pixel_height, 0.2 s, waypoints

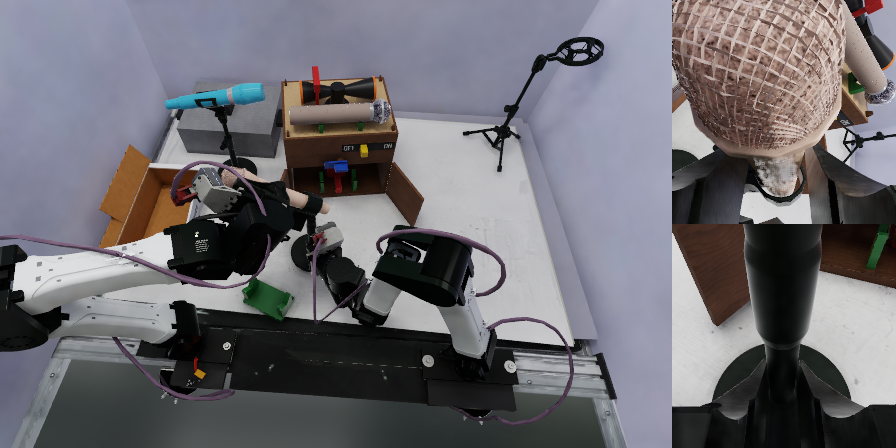R -41 793 445, -45 9 89, 89 2 45, 17. L -111 574 437, -7 19 98, 58 -79 19, 33. Camera 849, 2 85 53, 100 -2 0

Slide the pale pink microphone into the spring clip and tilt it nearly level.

R312246046498498495483 L283196261497504500467
